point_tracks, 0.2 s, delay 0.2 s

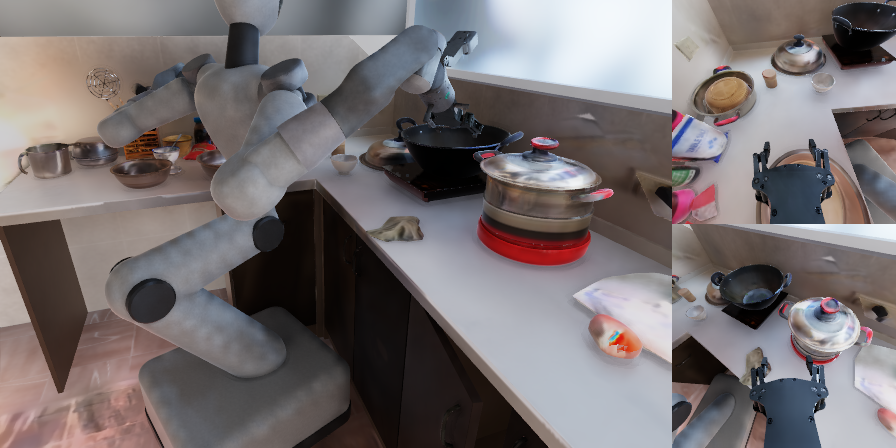R 257 -203 894, 47 22 86, 83 24 -51, 70. L -318 -396 1597, 76 43 50, 32 42 -85, 70. Camera 501, 0 -91 -42
0: (442.2, 102.7, 0.791)
1: (436.3, 126.3, 0.917)
2: (477.5, 131.4, 0.871)
10: (224.4, 101.9, 1.537)
11: (254.2, 122.4, 1.558)
12: (250.6, 117.5, 1.635)

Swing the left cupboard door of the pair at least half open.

0: (440.6, 208.1, 0.694)
1: (457.7, 223.2, 0.804)
2: (494.8, 244.0, 0.734)
